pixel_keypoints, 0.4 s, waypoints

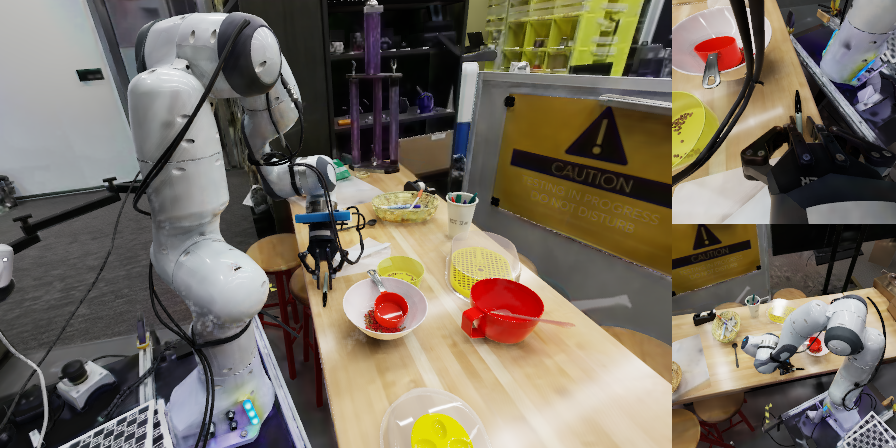R -29 158 855, 4 97 -23, -100 6 5, 26. Camera 551, -6 -88 -47

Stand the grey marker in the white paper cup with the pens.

R487513504499580507478580506
